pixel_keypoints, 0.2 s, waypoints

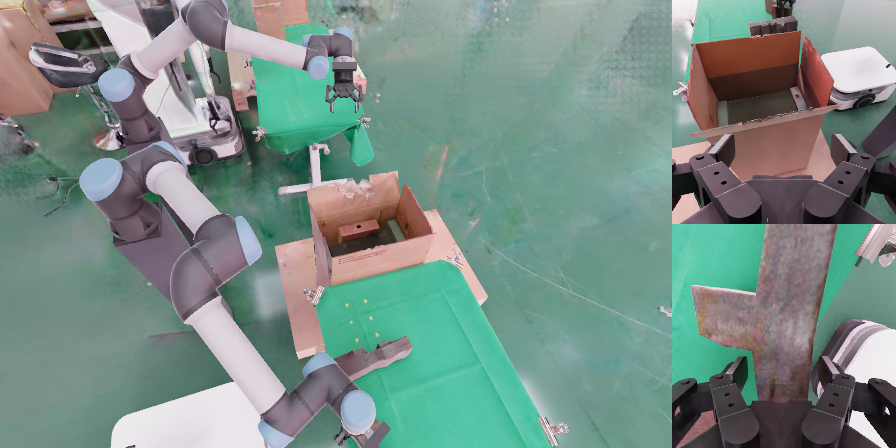R 49 578 956, 0 60 80, -71 56 -42, 63. L 33 -442 1300, 2 100 7, -100 3 -2, 85. Camera 1187, 0 -59 -80

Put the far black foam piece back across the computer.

R519790501528779503506817499 L508285500494332500523332500
